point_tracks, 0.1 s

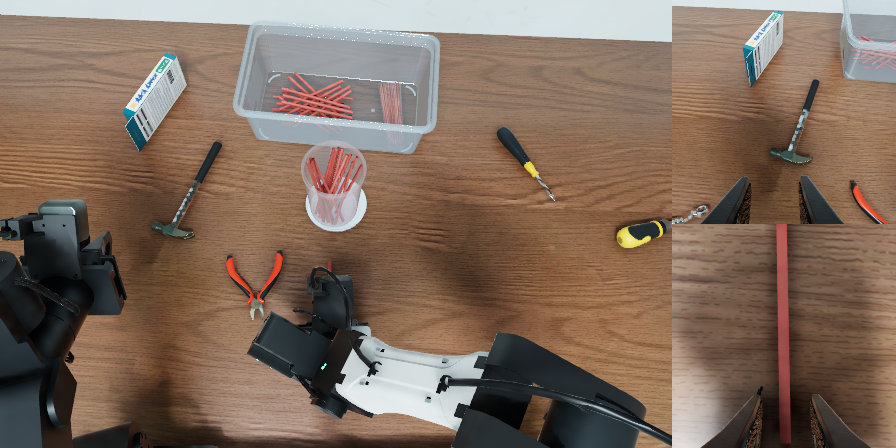R -6 158 853, -1 -10 99, 100 -3 0, 25. L -280 21 681, 1 -59 81, 100 -1 -2, 23. Camera 858, 0 -40 -91
0: (332.0, 359.9, 0.733)
1: (316.4, 332.7, 0.853)
2: (347.4, 331.8, 0.853)
10: (53.9, 315.4, 0.584)
11: (113.7, 241.7, 0.680)
12: (76.9, 241.9, 0.681)

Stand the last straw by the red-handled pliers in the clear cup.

0: (332.1, 359.9, 0.733)
1: (316.2, 332.8, 0.853)
2: (347.9, 331.9, 0.853)
10: (52.4, 315.9, 0.580)
11: (111.5, 239.6, 0.675)
12: (73.2, 239.4, 0.675)
